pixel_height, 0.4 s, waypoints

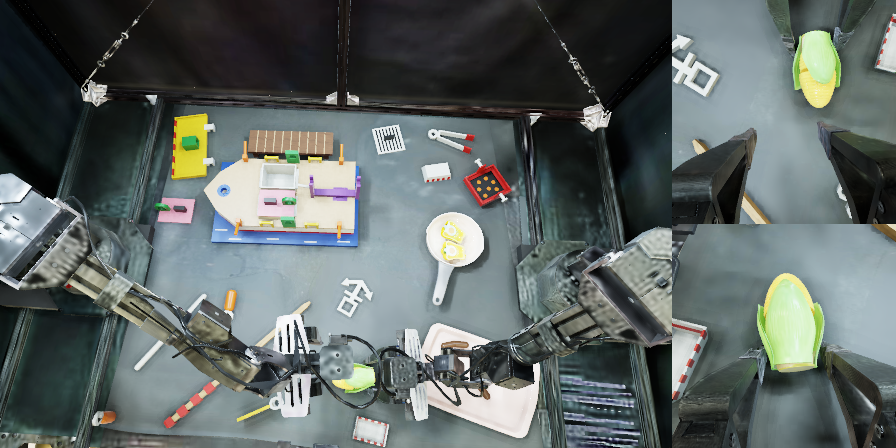R 64 882 24, -81 58 -4, -6 -1 100, 42. L -27 813 49, 45 89 9, 9 6 -99, 48. Camera 899, 0 94 35, 100 0 0

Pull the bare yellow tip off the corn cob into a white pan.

R368376017500500500484 L322374081497503496501
